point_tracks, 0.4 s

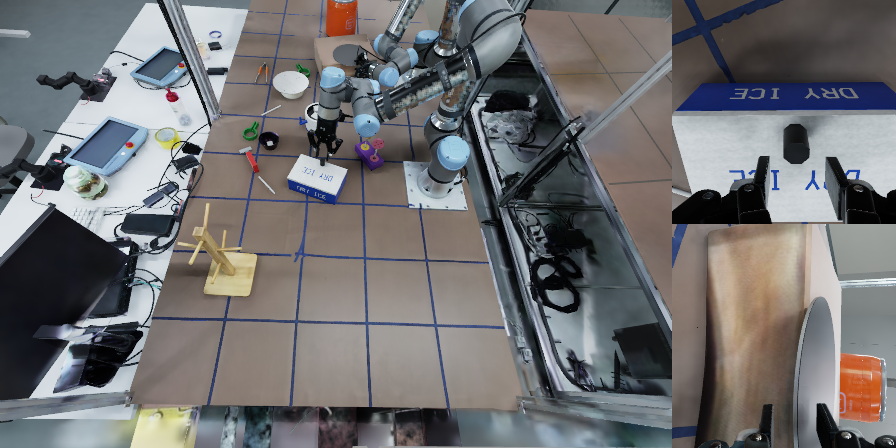R 108 -810 1455, -41 -57 71, -11 -74 -66, 33. L -53 -273 1144, -14 65 74, 93 34 -12, 42. Camera 1014, 5 -47 -88
0: (368.8, 69.3, 1.370)
1: (357.5, 70.5, 1.472)
2: (356.9, 59.0, 1.437)
10: (326.3, 128.8, 1.055)
11: (330.0, 158.2, 1.141)
12: (315.7, 153.4, 1.148)

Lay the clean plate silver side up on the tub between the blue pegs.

0: (367.6, 67.1, 1.375)
1: (356.5, 68.4, 1.477)
2: (355.8, 57.0, 1.442)
10: (326.3, 128.8, 1.055)
11: (330.0, 158.3, 1.141)
12: (315.7, 153.4, 1.148)
